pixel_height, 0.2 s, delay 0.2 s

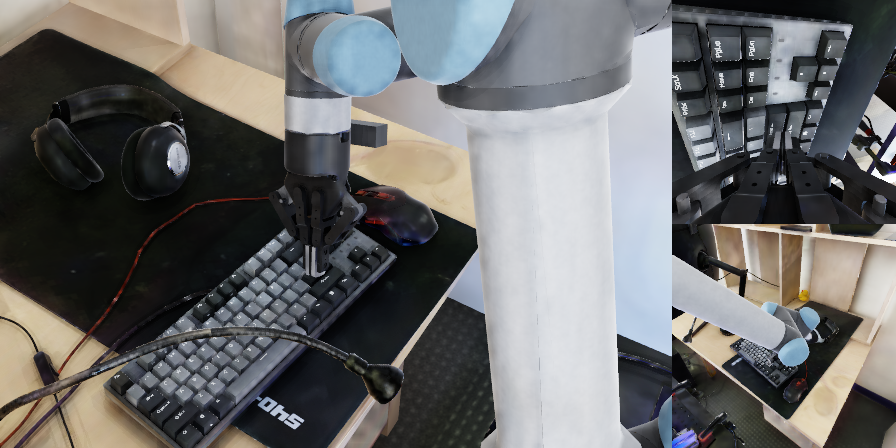R -24 794 699, -2 86 -51, 82 -28 -50, 1. Camera 852, 0 72 69, 100 0 0

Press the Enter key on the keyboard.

R318261054500500500499
